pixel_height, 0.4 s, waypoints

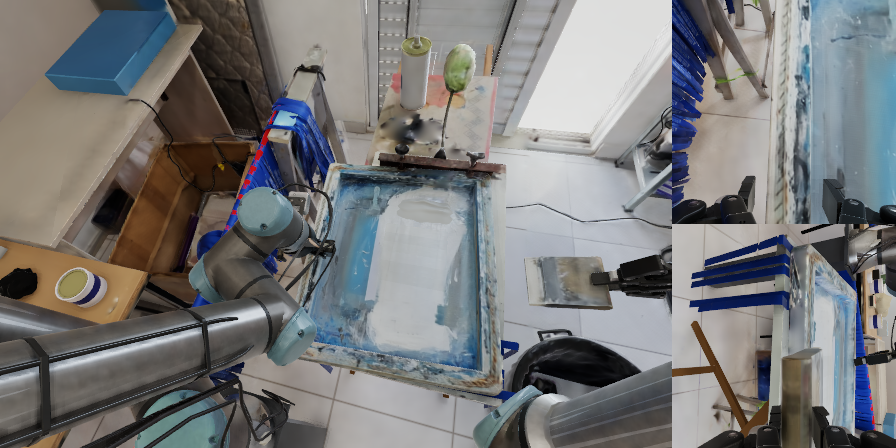R 408 655 244, -85 50 15, -49 -87 9, 26. L -150 705 370, 5 97 25, 98 0 -19, 54. Camera 752, -11 84 53, 99 13 0

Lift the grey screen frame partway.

R590284072500500500474 L314254027500500500496
